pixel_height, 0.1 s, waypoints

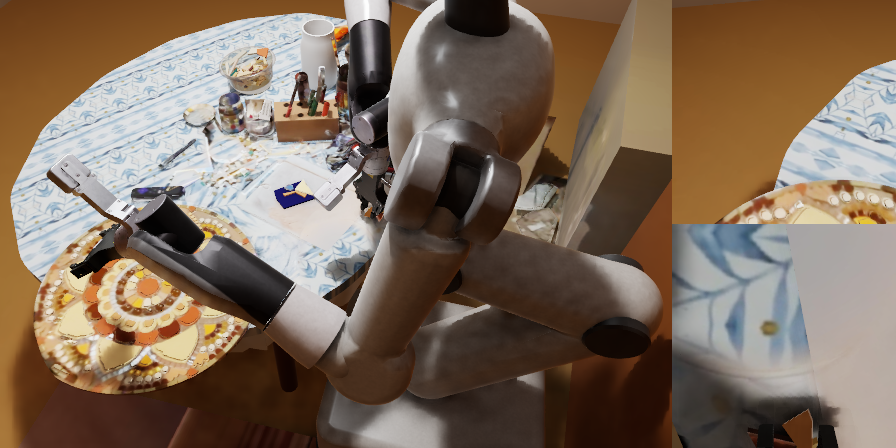R 72 892 786, -3 100 4, -67 -5 74, 24. L -420 741 555, -74 60 31, 39 1 92, 69. Camera 924, 0 77 64, 100 0 0

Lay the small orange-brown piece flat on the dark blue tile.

R368211022500502500499 L093251184500500500501
